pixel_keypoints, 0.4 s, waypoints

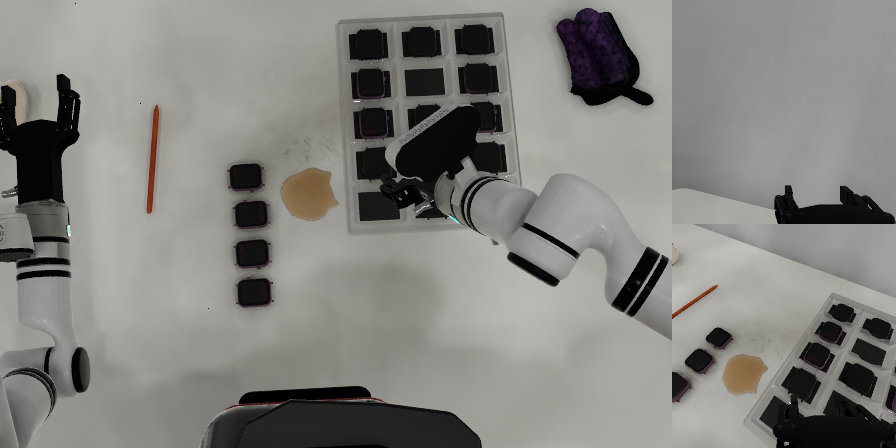R 87 -65 1015, -31 -22 92, 81 -57 14, 45. L -348 -152 952, -13 -96 24, 97 -17 -15, 62. Camera 1033, 0 -23 -97

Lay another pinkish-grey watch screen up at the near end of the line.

R668371517620345521667336514
